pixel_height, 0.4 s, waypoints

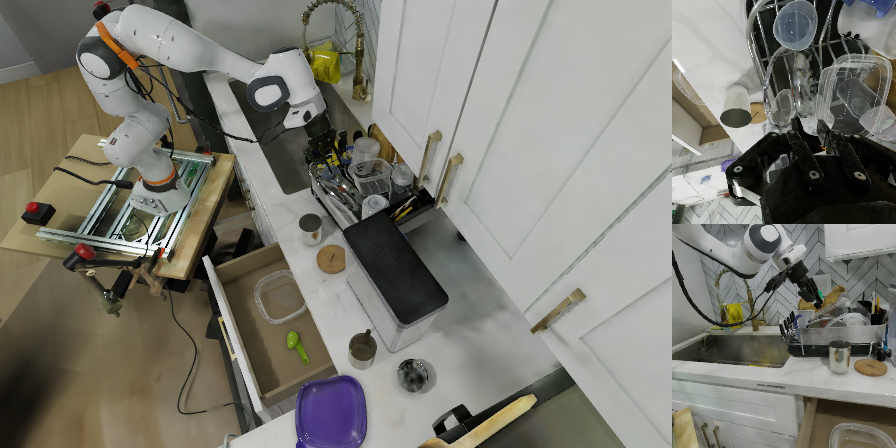R -7 881 803, 37 86 -36, 90 -24 36, 29. Camera 1092, 0 83 56, 100 1 0

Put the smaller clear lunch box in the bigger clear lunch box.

R345163204500500498499
